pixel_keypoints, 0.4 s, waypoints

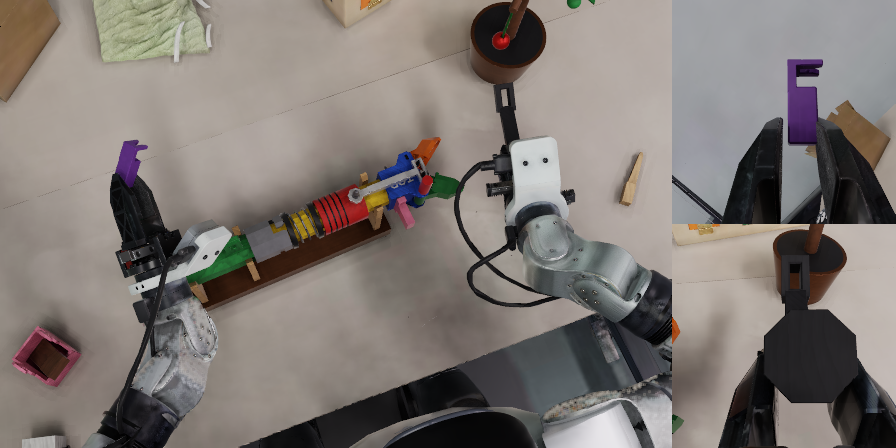R 213 -82 889, -3 -72 70, 98 -14 -11, 22. L -212 -42 771, -34 -94 -4, 42 -19 89, 15. Camera 940, 0 -30 -96

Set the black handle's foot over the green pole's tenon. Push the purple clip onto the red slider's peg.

R699502474654401478671393481 L335605495332431471324433486
